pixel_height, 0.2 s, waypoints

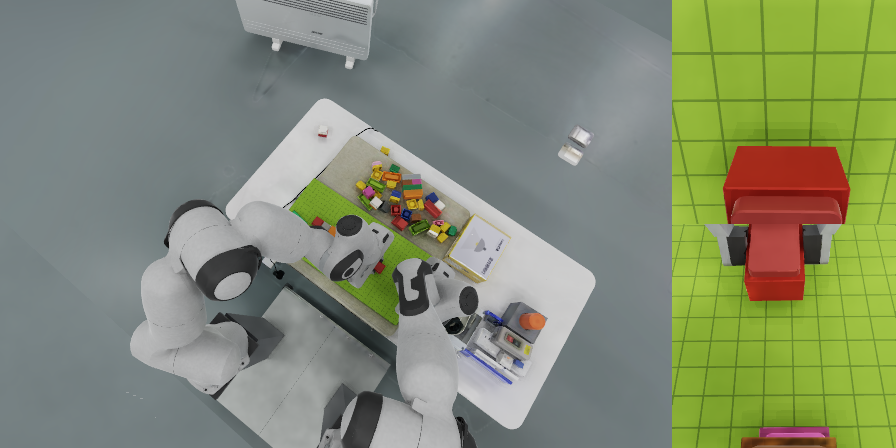R 231 1171 126, -33 91 23, 58 0 81, 31. L 130 1184 190, 34 92 -22, 58 -2 81, 31. Camera 1267, 0 96 27, 100 0 0

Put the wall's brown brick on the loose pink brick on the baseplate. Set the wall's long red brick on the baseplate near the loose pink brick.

R409285096500501501469 L379265077499500500469
